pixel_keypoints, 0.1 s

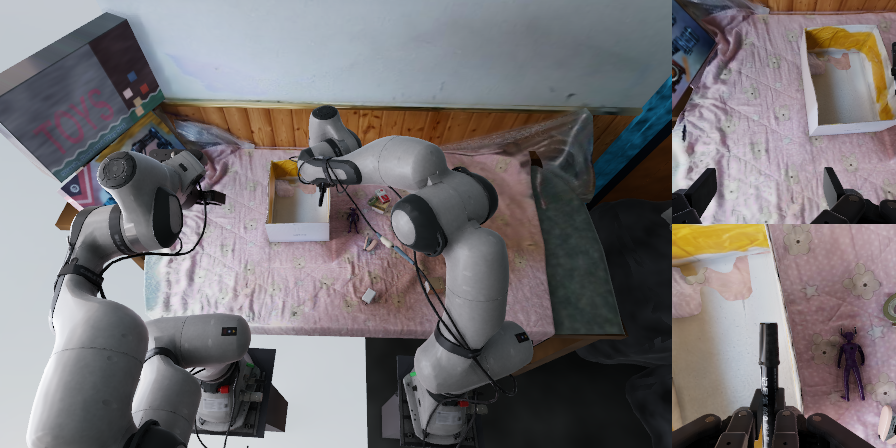R -46 -125 1254, -4 49 87, 99 13 -3, 14. L -350 -58 942, 5 9 99, 100 2 -5, 89. Camera 1157, 1 -55 -84

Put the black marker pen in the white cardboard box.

R479411508476442508482443508
